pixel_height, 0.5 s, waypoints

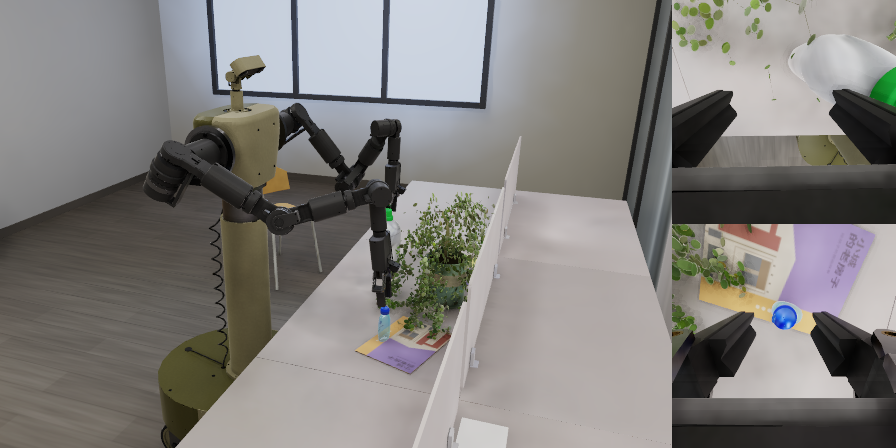R 145 816 1587, 10 99 -4, -35 0 -93, 50. L 208 748 2148, -2 100 -2, -32 -3 -95, 78. Camera 958, 0 34 94, 100 0 0

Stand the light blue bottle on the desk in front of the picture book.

R386309109500500500455 L390215210500500500500
